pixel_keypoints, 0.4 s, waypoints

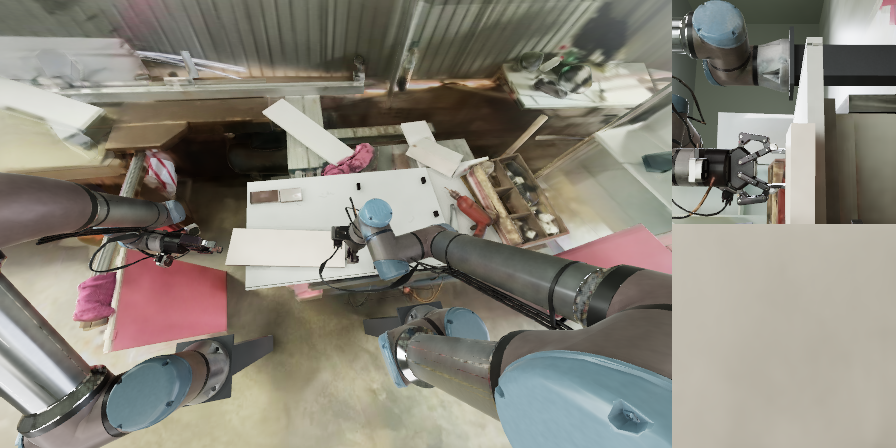R 44 97 791, -18 41 89, 0 -91 42, 61. L -431 84 760, 99 11 2, -7 42 91, 48. Camera 781, 8 -42 -90

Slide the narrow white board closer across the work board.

R519522499511556496511521502 L348529500386539500377530500
